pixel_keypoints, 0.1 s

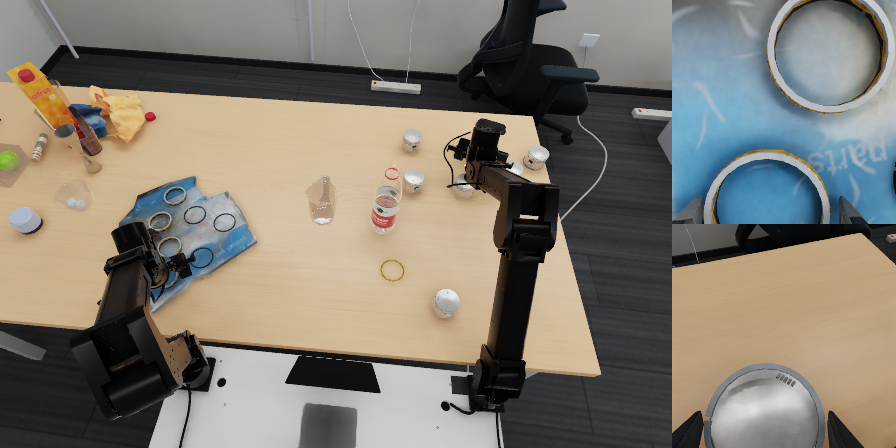R 412 -209 1102, 37 -40 84, 91 35 -23, 57. L -405 125 916, -20 17 96, 89 -39 26, 61. Camera 867, 1 -54 -84

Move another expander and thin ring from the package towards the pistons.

R641408502632387502655397504 L317575500344570498316587502
